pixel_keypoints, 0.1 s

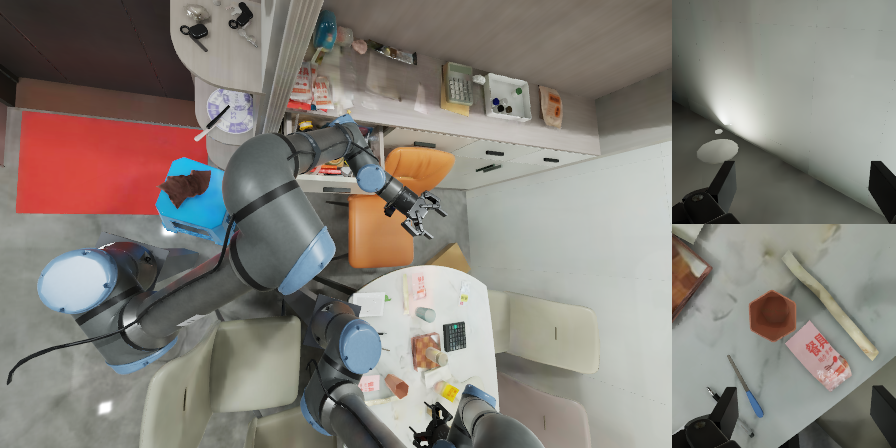R 285 663 931, -34 9 94, -65 70 -30, 87. L 327 11 851, 79 61 1, 58 -76 28, 88. Camera 1086, 34 -8 -94

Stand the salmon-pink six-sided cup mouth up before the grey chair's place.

R606821491591763494572810491 L573471500
